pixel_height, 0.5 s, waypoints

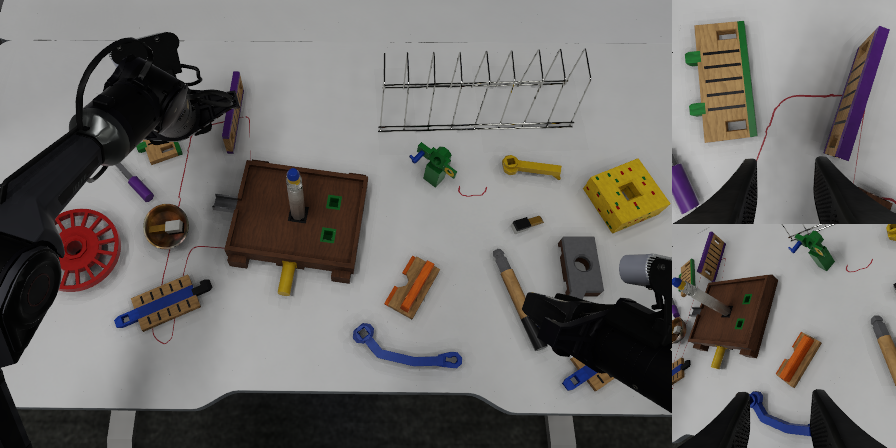R 217 639 199, -47 62 63, 83 55 8, 33. L -213 737 489, -8 90 43, 97 -4 25, 30. Camera 853, -1 91 42, 100 1 0

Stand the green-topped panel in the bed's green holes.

R551306214500500500501 L156103094504490504501
